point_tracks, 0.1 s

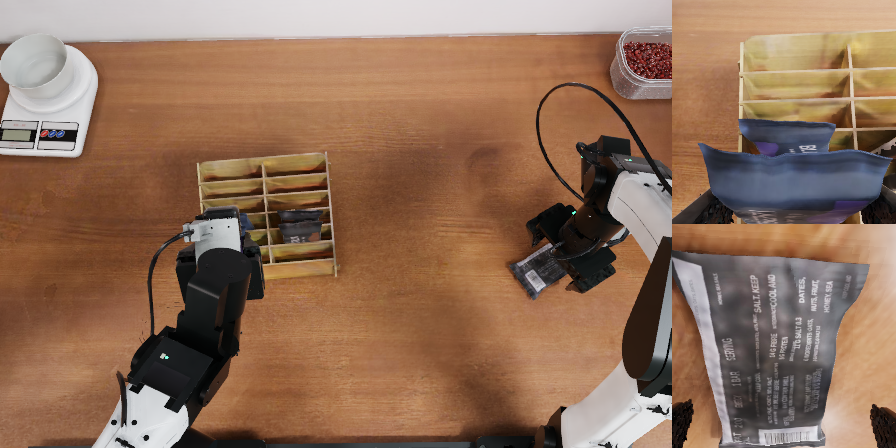R 342 63 907, -7 45 89, 52 78 -36, 78. L -151 23 791, -8 -58 81, 100 -7 5, 52. Camera 901, -2 -37 -93
0: (587.7, 230.1, 0.800)
1: (532.9, 239.6, 0.925)
2: (573.8, 289.5, 0.890)
10: (218.5, 301.1, 0.694)
11: (252.1, 238.8, 0.793)
12: (199.4, 242.8, 0.789)

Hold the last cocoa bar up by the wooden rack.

0: (580.0, 235.7, 0.807)
1: (526.9, 242.0, 0.932)
2: (565.9, 292.5, 0.898)
10: (221.9, 299.6, 0.702)
11: (250.5, 240.4, 0.803)
12: (205.8, 243.4, 0.799)
